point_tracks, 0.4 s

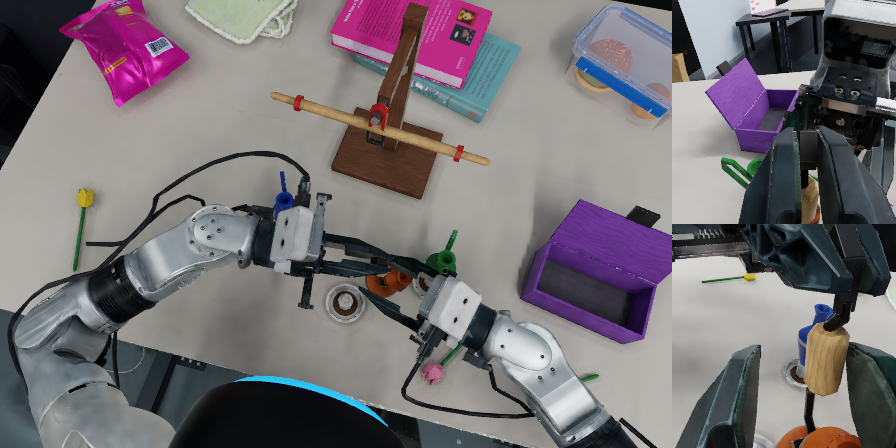R 45 58 543, -87 -42 27, 47 -86 18, 35. L 48 41 507, 99 17 -2, -17 96 -23, 7. Camera 693, 0 -37 -93
0: (478.3, 327.7, 0.510)
1: (365.3, 298.2, 0.538)
2: (387.9, 254.7, 0.548)
10: (268.7, 243.6, 0.509)
11: (380.0, 275.5, 0.504)
12: (383.7, 250.7, 0.510)

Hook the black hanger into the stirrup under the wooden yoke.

0: (495.2, 299.0, 0.513)
1: (378.4, 304.4, 0.530)
2: (387.2, 255.1, 0.545)
10: (280.5, 218.7, 0.514)
11: (377.7, 279.7, 0.503)
12: (386.3, 262.6, 0.507)
